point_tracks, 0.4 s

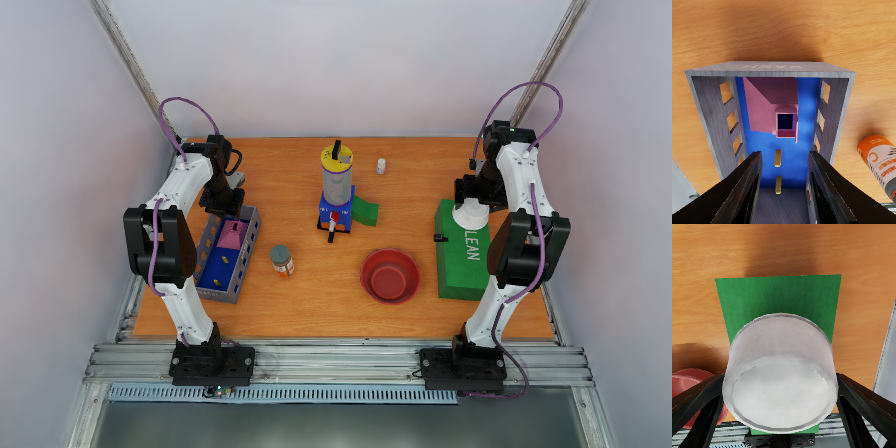R 358 -45 944, 2 50 87, 99 11 -8, 79. L -287 -25 995, 1 50 86, 99 14 -9, 36. Camera 966, -1 -51 -86
0: (490.6, 178.5, 0.840)
1: (454.9, 204.6, 0.948)
2: (494.0, 208.7, 0.940)
10: (217.9, 188.9, 0.891)
11: (240.4, 216.2, 0.992)
12: (220.5, 213.4, 0.997)

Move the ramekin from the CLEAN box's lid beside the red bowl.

0: (490.6, 178.4, 0.840)
1: (456.1, 204.7, 0.948)
2: (492.7, 208.6, 0.940)
10: (216.9, 187.8, 0.885)
11: (239.9, 215.0, 0.987)
12: (219.5, 212.2, 0.991)
